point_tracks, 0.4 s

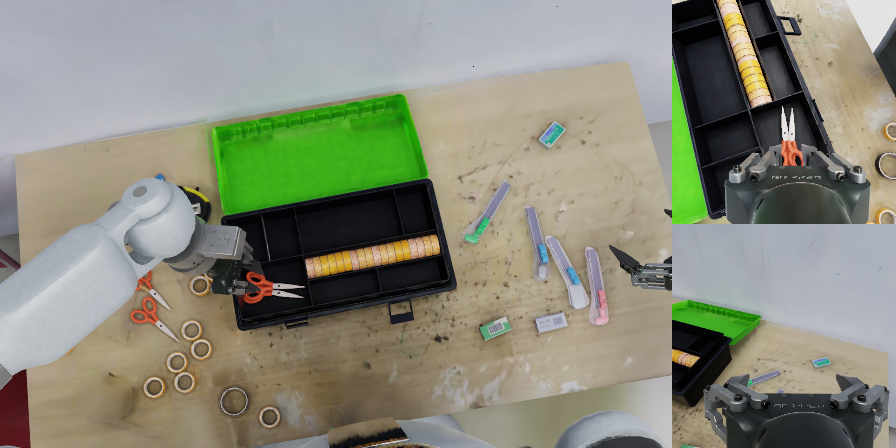R 447 5 1125, -45 -51 74, 85 -51 16, 102. L -124 92 1219, 37 31 87, -16 95 -27, 25. Camera 1340, 0 -27 -96
0: (701.7, 272.7, 1.036)
1: (604.6, 248.7, 1.115)
2: (668.8, 207.0, 1.134)
10: (221.6, 261.1, 1.114)
11: (256.5, 294.7, 1.213)
12: (261.6, 267.8, 1.225)

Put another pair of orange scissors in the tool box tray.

10: (181.4, 258.5, 1.102)
11: (217.6, 295.4, 1.200)
12: (226.7, 269.3, 1.211)
